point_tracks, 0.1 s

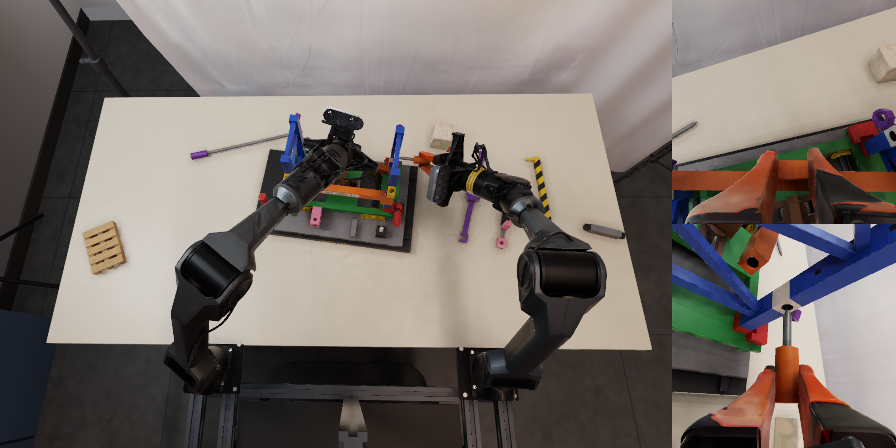R 205 -143 932, -59 -40 70, 9 -90 -44, 17. L 29 -170 912, 26 -33 91, 93 34 -14, 18. Camera 980, -3 -33 -94
0: (468.6, 178.3, 0.848)
1: (424.1, 169.1, 0.940)
2: (427.0, 153.7, 0.924)
10: (334.8, 158.1, 0.803)
11: (356.6, 150.8, 0.909)
12: (340.9, 145.6, 0.915)

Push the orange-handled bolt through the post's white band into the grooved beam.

0: (468.6, 178.3, 0.848)
1: (424.7, 165.7, 0.936)
2: (426.3, 157.3, 0.927)
10: (337.4, 158.2, 0.805)
11: (352.7, 149.1, 0.914)
12: (344.2, 146.9, 0.916)
